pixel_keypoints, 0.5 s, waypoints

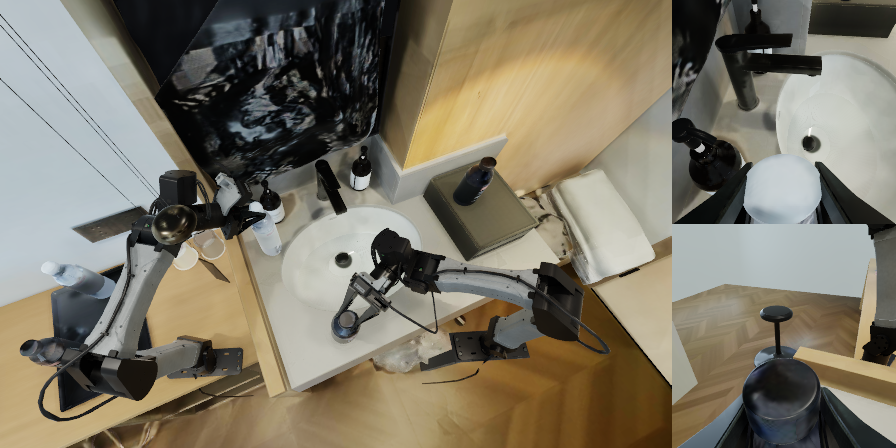R 26 210 719, -66 70 -25, -74 -58 32, 39. L -190 -34 786, 75 -15 64, 50 76 -41, 36. Camera 889, 0 -46 -89

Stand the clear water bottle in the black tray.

R546581495515646503509637485 L371489495423483503420473484
